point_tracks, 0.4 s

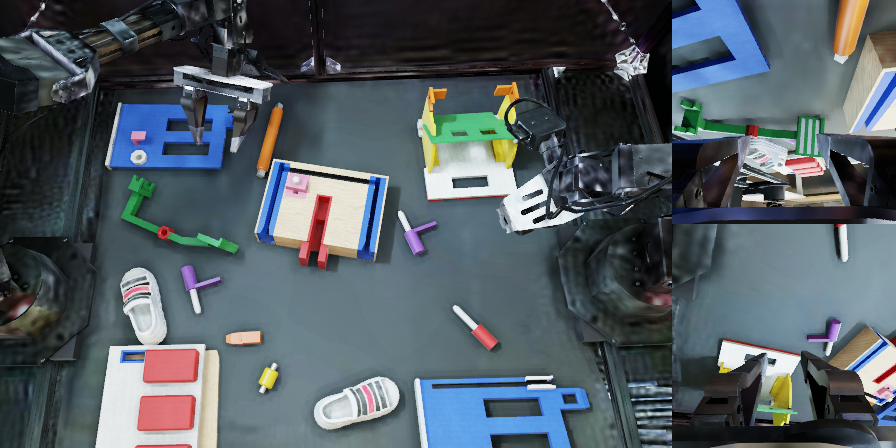R 257 -13 748, -22 18 96, -90 34 -27, 31. L -194 -134 865, -14 90 41, 96 23 -18, 51. Camera 837, -1 -39 -92
0: (574.6, 195.0, 0.633)
1: (533.8, 208.6, 0.755)
2: (504.3, 220.7, 0.741)
10: (220.7, 65.8, 0.816)
11: (237.0, 145.8, 0.859)
12: (196.8, 136.8, 0.872)

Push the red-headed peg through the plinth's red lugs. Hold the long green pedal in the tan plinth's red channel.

0: (548.6, 272.7, 0.632)
1: (509.9, 272.1, 0.754)
2: (483.0, 291.7, 0.739)
10: (150.2, 81.7, 0.832)
11: (164.2, 160.8, 0.870)
12: (128.7, 148.7, 0.889)
